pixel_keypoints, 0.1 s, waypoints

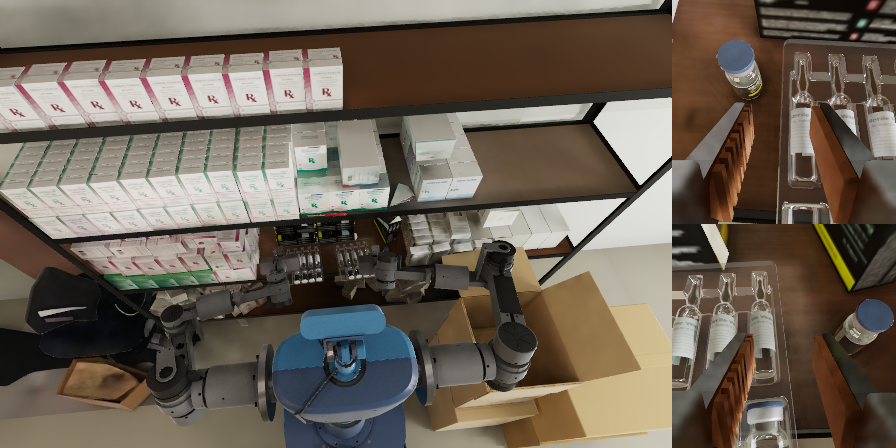R 144 119 1367, -2 -21 98, 100 -7 1, 25. L -202 131 1361, -8 -9 99, 99 -14 6, 24. Camera 1278, -1 -56 -83

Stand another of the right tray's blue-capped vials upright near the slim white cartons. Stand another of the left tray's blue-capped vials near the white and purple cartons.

R537560495529549496537548496 L447559494454553495446554496
